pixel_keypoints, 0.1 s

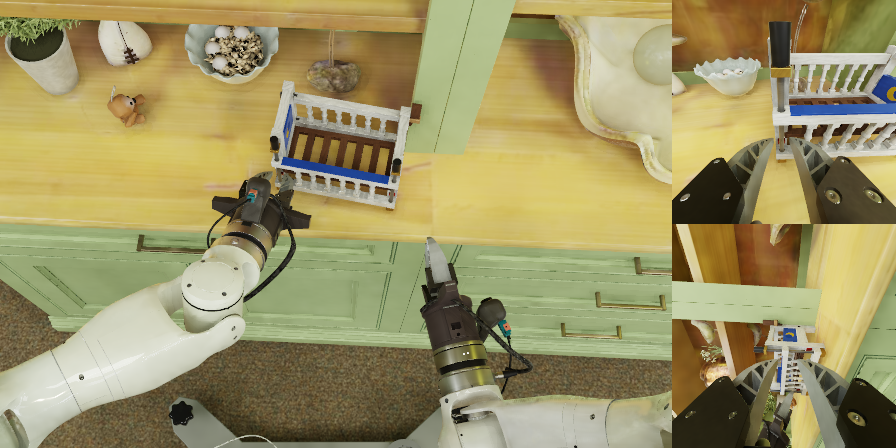R 139 34 1029, -18 -90 40, 4 40 92, 22. L -94 -73 1108, 20 -62 76, 98 21 -8, 18. Camera 1048, 0 -40 -92

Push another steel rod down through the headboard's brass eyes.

R613650500594526498592543502 L421496503452430502432423502
